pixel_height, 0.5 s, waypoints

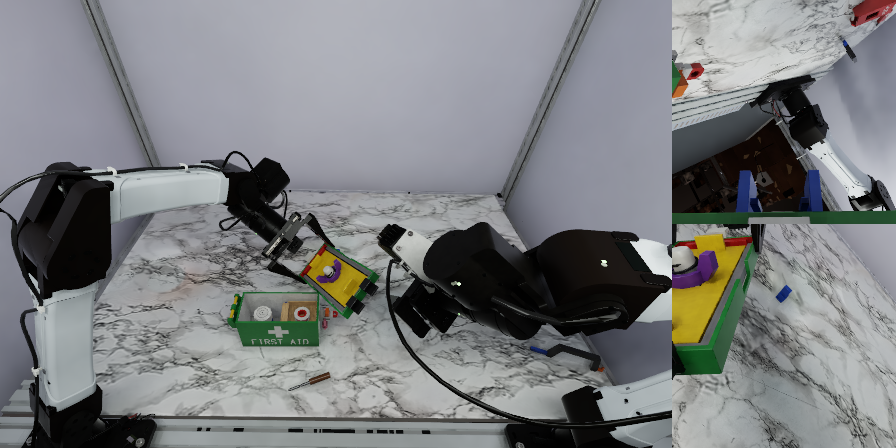R 121 382 332, -36 58 73, 64 -42 65, 95. L -33 466 437, 79 48 -38, 61 -51 61, 84. Camera 643, 1 65 76, 100 -1 0

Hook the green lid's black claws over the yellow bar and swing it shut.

R393304236509490490501 L317260190497502491459
